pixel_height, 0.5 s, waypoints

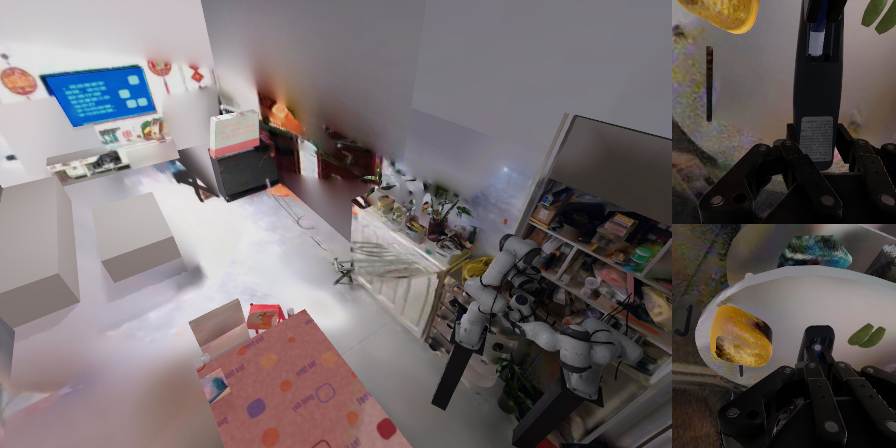R 1200 1772 1336, 33 85 40, -77 0 64, 9. L 1263 1793 1424, -2 100 2, -78 -3 62, 42. Camera 1805, 0 61 79, 100 0 0

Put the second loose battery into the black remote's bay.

R513310042500500500515 L515303006499500501460
